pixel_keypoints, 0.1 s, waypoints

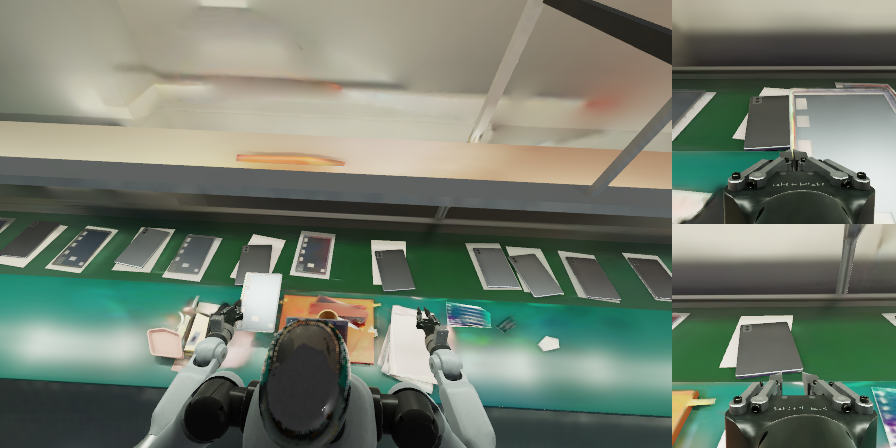R 366 360 1204, 2 -36 93, 100 6 0, 24. L -418 333 1229, 2 -36 93, 100 5 -1, 3. Camera 1274, 2 -67 -74

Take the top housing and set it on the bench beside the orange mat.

R604696475590663481603666479 L388678487400653493398652493
